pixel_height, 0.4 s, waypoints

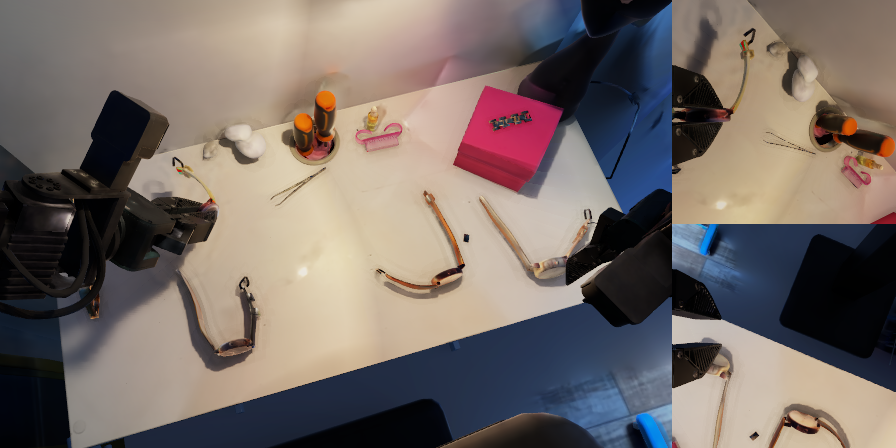R 295 609 144, -8 99 -6, -61 0 79, 22. L -166 613 229, 32 86 39, 82 -5 -57, 11. Camera 698, 0 94 34, 100 0 0

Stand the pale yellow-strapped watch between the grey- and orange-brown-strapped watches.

R588284089500500500499 L283276087500551500489
